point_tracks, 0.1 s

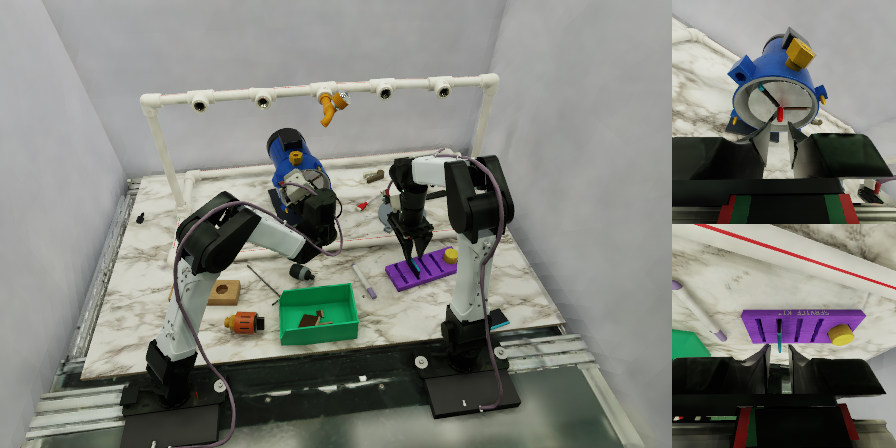R 198 72 1099, 0 72 69, 93 -25 26, 24. L -71 -77 1120, -33 -65 69, 81 -57 -15, 26. Camera 886, 0 -72 -70
0: (418.8, 218.1, 1.016)
1: (405.0, 254.3, 1.093)
2: (420.1, 249.8, 1.105)
10: (323.3, 224.1, 1.037)
11: (316.1, 189.5, 1.116)
12: (302.1, 199.7, 1.123)

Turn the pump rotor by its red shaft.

0: (418.3, 219.7, 1.019)
1: (404.8, 255.8, 1.096)
2: (419.9, 251.0, 1.108)
10: (323.3, 224.0, 1.037)
11: (316.2, 189.4, 1.116)
12: (302.0, 199.8, 1.123)
